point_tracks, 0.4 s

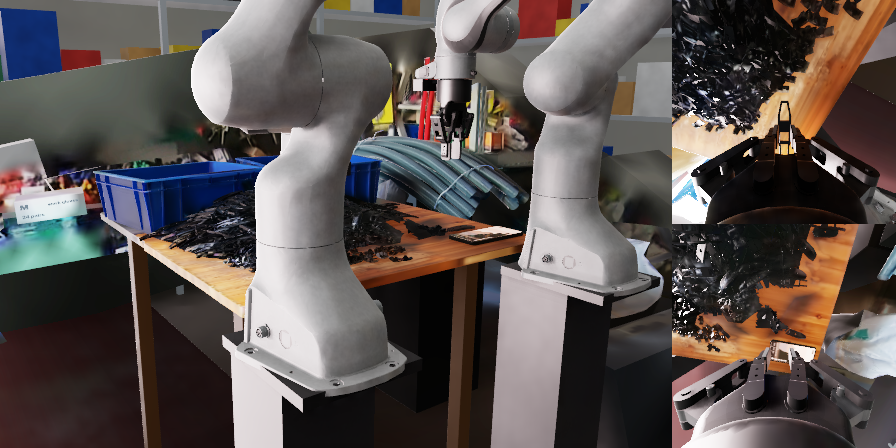R 258 -163 1344, 0 98 22, 72 -15 68, 30. L -57 46 1067, -3 98 17, 86 12 -50, 18. Camera 337, 0 -97 -23
0: (453.8, 96.0, 1.318)
1: (444.8, 151.7, 1.327)
2: (458.0, 150.2, 1.361)
10: (305.7, 182.3, 1.047)
11: (313.1, 251.3, 1.058)
12: (295.1, 248.3, 1.077)

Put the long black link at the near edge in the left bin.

0: (453.8, 95.9, 1.318)
1: (444.9, 151.7, 1.327)
2: (458.0, 150.2, 1.361)
10: (305.7, 173.0, 1.043)
11: (308.7, 241.7, 1.058)
12: (299.3, 240.3, 1.068)
